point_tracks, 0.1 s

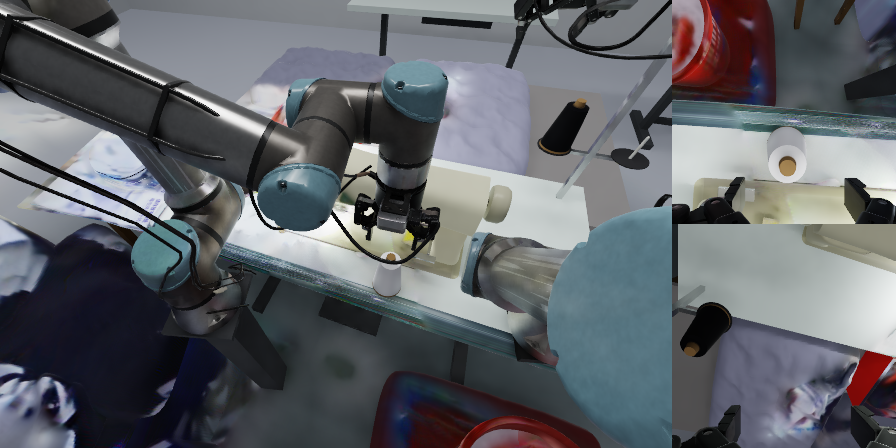R 371 -338 546, 8 16 98, -100 -4 9, 88. L 108 33 596, 5 63 78, -95 -21 22, 81. Camera 664, -5 -62 -78
0: (595.2, -32.2, 0.428)
1: (577.0, 33.5, 0.541)
2: (513.1, 34.5, 0.551)
10: (398.4, 198.1, 0.503)
11: (366.1, 235.3, 0.608)
12: (417.8, 246.7, 0.585)

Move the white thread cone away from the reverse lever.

10: (399.6, 205.0, 0.513)
11: (368.1, 239.2, 0.619)
12: (418.3, 253.2, 0.593)
